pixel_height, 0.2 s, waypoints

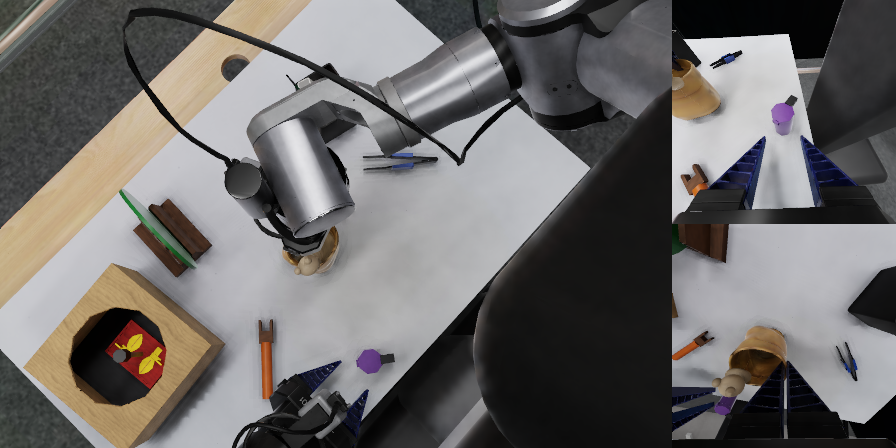R -18 911 155, 0 100 0, 41 1 91, 6. L 19 952 -62, 60 55 58, 69 0 -72, 53. Camera 995, 0 99 16, 100 0 0

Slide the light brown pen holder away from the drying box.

R328220083500470500494 L350380043500499499501
